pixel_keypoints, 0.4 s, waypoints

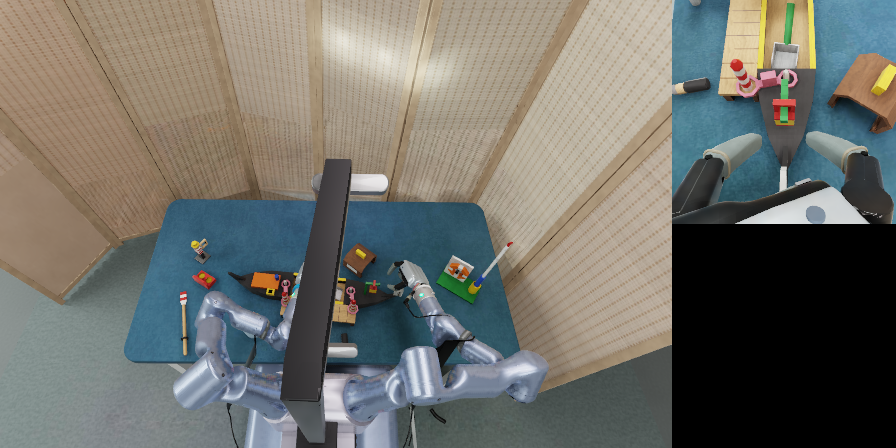R 181 189 1262, -67 37 65, 10 -82 57, 35, tips 3 71 132, 5 128 139, -7 87 84, -25 86 81, -44 91 80. L -74 204 1337, -1 38 92, 39 -85 36, 24, tips -1 70 135, 1 118 143, 11 83 87, 29 83 82, 48 89 80. Camera 1333, 2 -55 -83

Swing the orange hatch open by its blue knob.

R581568500553596498553570502t500501500i500499500 L464564512454565505448585497t500501500i500499500
